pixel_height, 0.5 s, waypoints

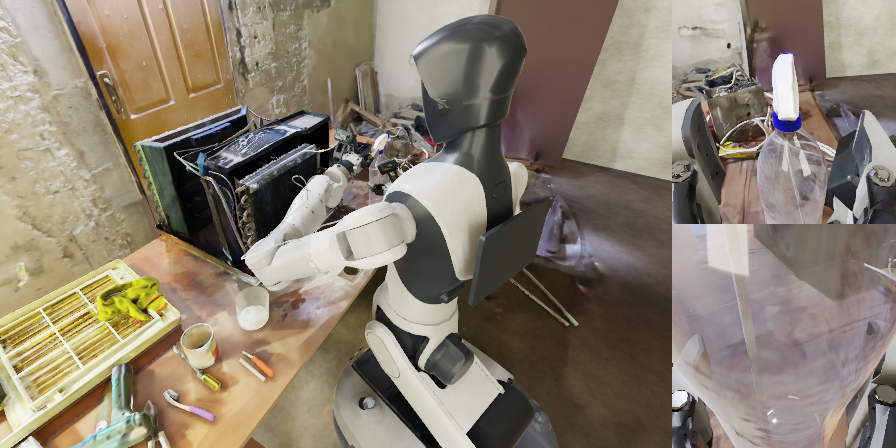R 160 695 1182, -49 10 87, 87 -5 49, 81. L 108 514 1105, 60 -26 75, 78 0 -63, 79. Camera 809, 0 61 79, 100 0 0

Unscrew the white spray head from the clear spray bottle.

R377182112500500500545 L368147295500500500499
